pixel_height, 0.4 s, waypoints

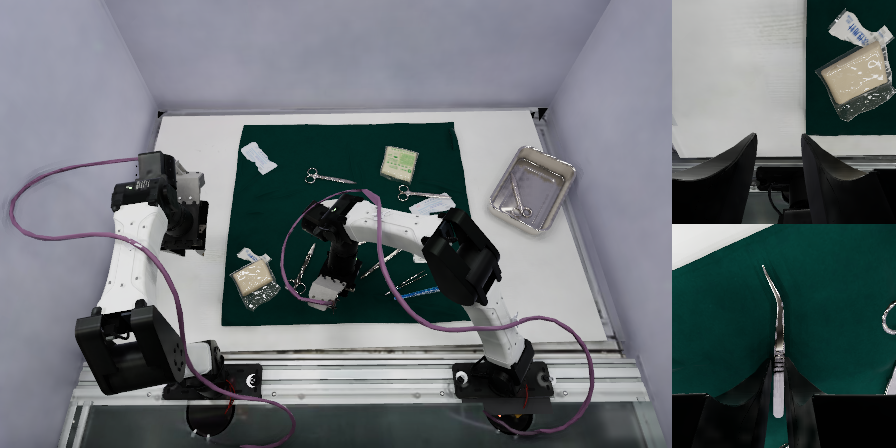R 7 944 370, -13 91 -38, -94 1 34, 11. L -306 811 401, 0 96 28, 100 0 1, 38. Camera 963, 0 87 49, 100 0 0

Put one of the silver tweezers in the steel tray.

R346275059500509499489 L192248152500500500501
